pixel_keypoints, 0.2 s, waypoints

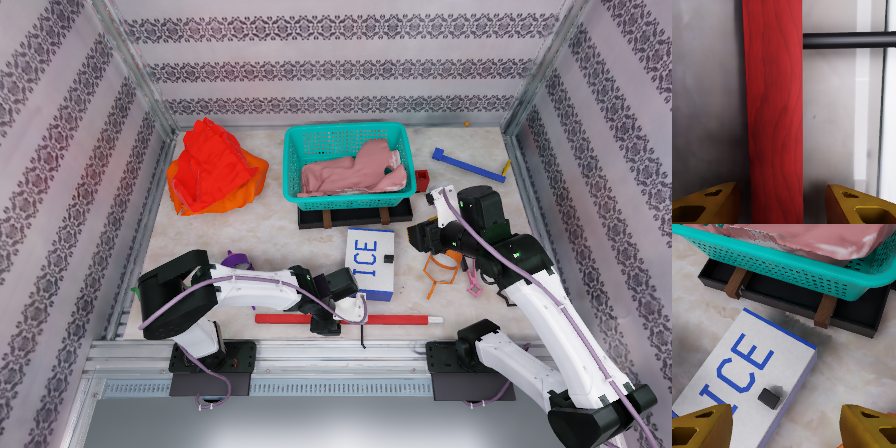R 185 6 794, -42 -18 89, 88 -32 36, 46. L -3 239 930, 29 48 83, -2 87 -50, 37. Camera 945, -2 -50 -87

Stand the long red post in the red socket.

R626522500573513498599496501 L484620504499656507498628502
